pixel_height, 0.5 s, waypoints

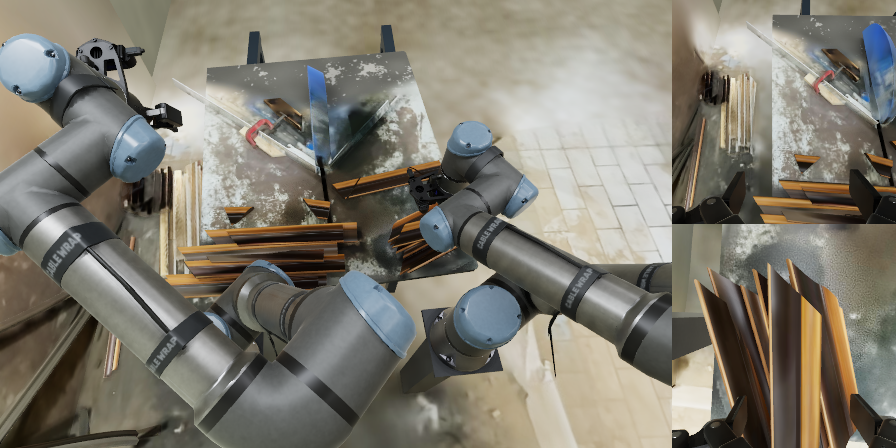R 241 899 498, 0 100 0, -25 0 97, 87. L -367 583 525, -3 88 47, 99 -3 11, 87. Camera 1003, -2 88 48, 100 2 0

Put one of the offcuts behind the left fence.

R439216118500501500501
